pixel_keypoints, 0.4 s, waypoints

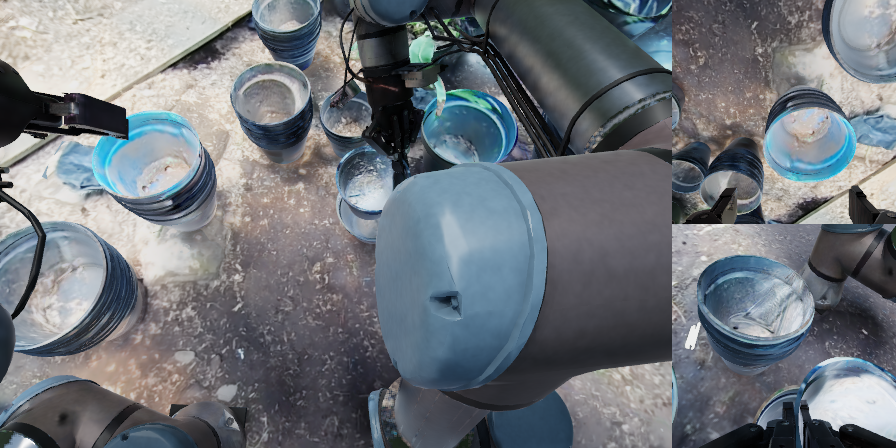R 113 -107 673, 21 84 50, -77 46 -45, 6. L -284 -108 427, 3 -7 100, -100 -4 3, 87. Camera 789, -2 -38 -92

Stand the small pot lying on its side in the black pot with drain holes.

R549338563564428552556434558
